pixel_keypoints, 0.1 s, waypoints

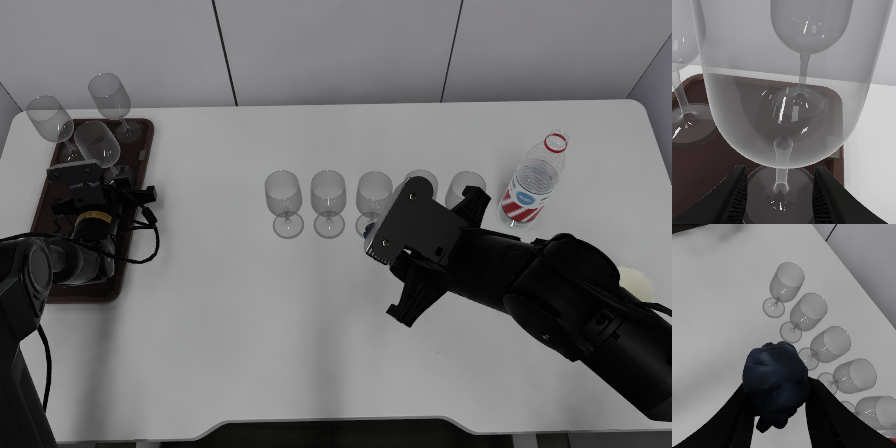R 65 19 601, -42 -13 90, 55 -82 14, 26. L -380 -82 979, -13 -63 77, 99 -13 6, 35. Camera 866, 0 -47 -88

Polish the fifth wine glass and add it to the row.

R633561499556538503566516497 L266489506297421506261427506
